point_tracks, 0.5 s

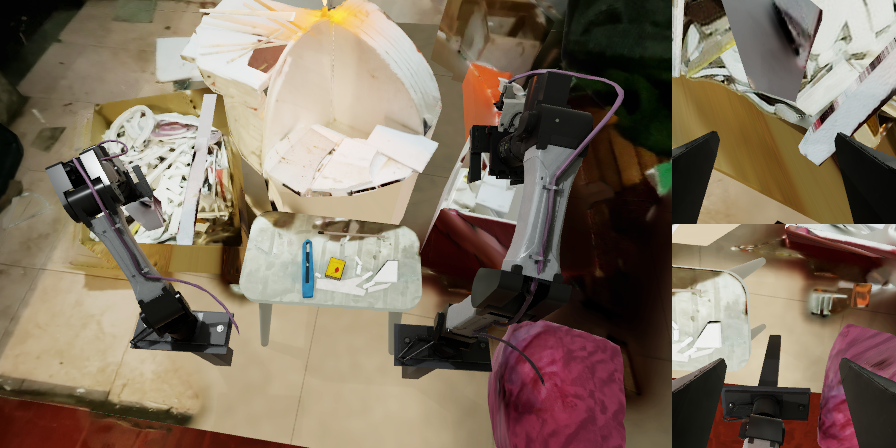R 317 -95 797, -1 1 100, 100 4 1, 87. L -632 -68 1226, -25 7 97, 85 -46 25, 87. Camera 1389, 2 -46 -89
0: (519.6, 168.3, 0.677)
1: (465.4, 176.3, 0.796)
2: (517.5, 178.3, 0.797)
10: (124.0, 197.0, 1.111)
11: (151.1, 194.8, 1.240)
12: (117.7, 210.1, 1.213)

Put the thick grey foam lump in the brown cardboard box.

0: (519.6, 168.3, 0.677)
1: (465.3, 176.3, 0.796)
2: (517.6, 178.3, 0.797)
10: (121.9, 194.3, 1.099)
11: (149.0, 191.4, 1.229)
12: (115.2, 206.7, 1.202)
